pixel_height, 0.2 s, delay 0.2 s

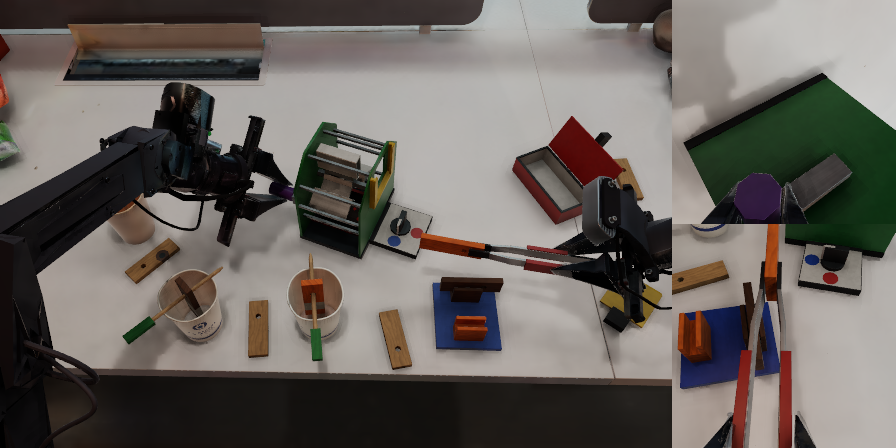R 257 605 358, -76 62 19, 24 -1 97, 26. L -99 629 495, 61 72 33, 32 -60 73, 18. Camera 711, -3 82 57, 100 4 0

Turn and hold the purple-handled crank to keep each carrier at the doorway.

R586295095499483502487 L282191082500500500491
